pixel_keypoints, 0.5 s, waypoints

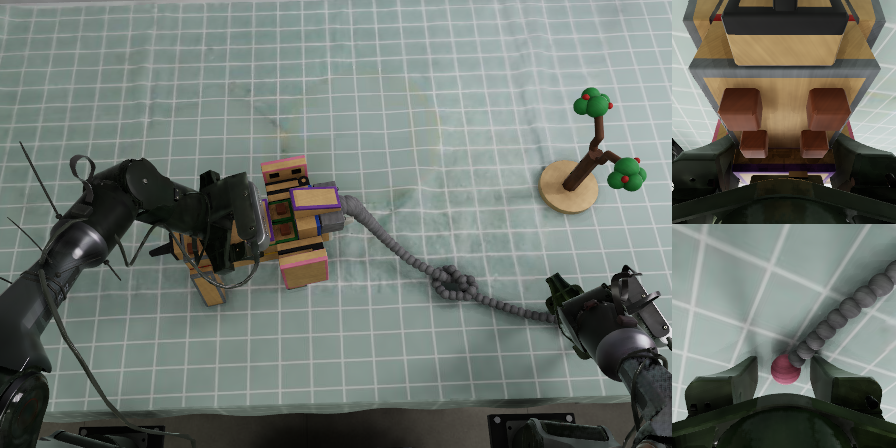R 365 149 849, 31 19 93, -44 -84 32, 45. L -123 12 803, 50 23 84, -21 -90 37, 63. Camera 856, 0 -38 -93

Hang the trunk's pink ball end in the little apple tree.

R747642500743656508735639491 L358493521410507511415547528
